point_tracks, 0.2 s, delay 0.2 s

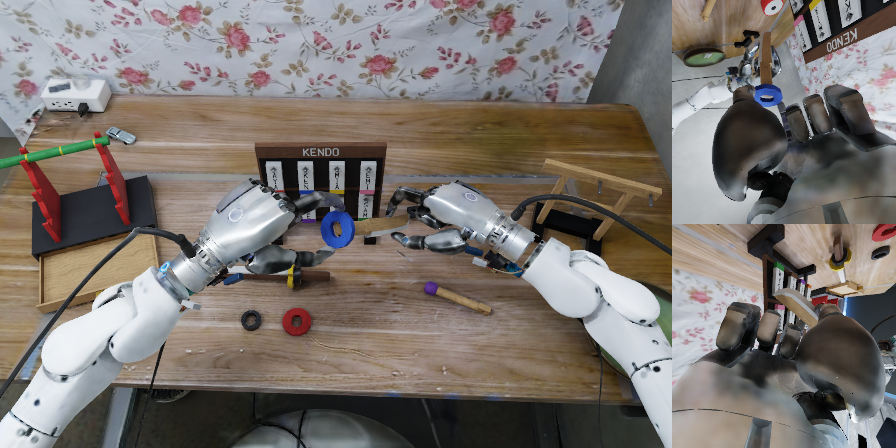R 95 2 844, -89 23 39, 21 97 -10, 24, tips 31 -142 244, 31 -176 244, 29 -143 144, 51 -138 138, 63 -148 117. L -8 8 717, 75 5 66, 24 -95 -20, 49, tips -49 141 231, -47 203 231, -14 157 133, 6 160 130, 24 168 117. Camera 877, 0 -57 -82
0: (465.5, 207.4, 0.797)
1: (390.5, 212.1, 0.846)
2: (396.3, 238.0, 0.842)
3: (0.031, -0.142, 0.244)
4: (0.031, -0.176, 0.244)
5: (0.029, -0.143, 0.144)
6: (0.051, -0.138, 0.138)
7: (0.063, -0.148, 0.117)
10: (257.0, 225.7, 0.638)
11: (335.7, 206.2, 0.710)
12: (324.3, 252.8, 0.724)
13: (-0.049, 0.141, 0.231)
14: (-0.047, 0.203, 0.231)
15: (-0.014, 0.157, 0.133)
16: (0.006, 0.160, 0.130)
17: (0.024, 0.168, 0.117)

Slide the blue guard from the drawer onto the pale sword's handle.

0: (465.5, 207.3, 0.797)
1: (391.7, 217.5, 0.845)
2: (395.1, 232.4, 0.842)
3: (0.032, -0.142, 0.244)
10: (261.7, 225.2, 0.645)
11: (337.8, 211.5, 0.719)
12: (329.2, 246.6, 0.729)
